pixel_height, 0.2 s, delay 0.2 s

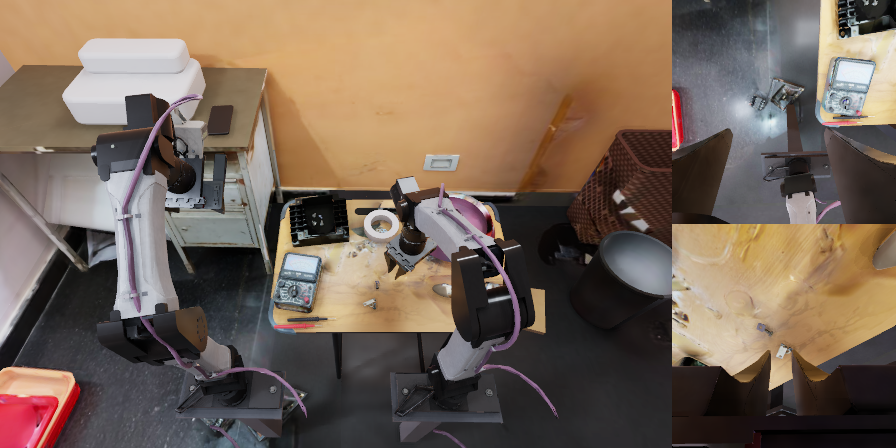R 119 832 434, 0 100 5, 64 4 -77, 20. L -284 593 457, 2 88 48, 100 1 -5, 87. Camera 905, -2 82 57, 100 3 0

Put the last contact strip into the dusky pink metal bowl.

R373294043496526503499 L199206312500500500500
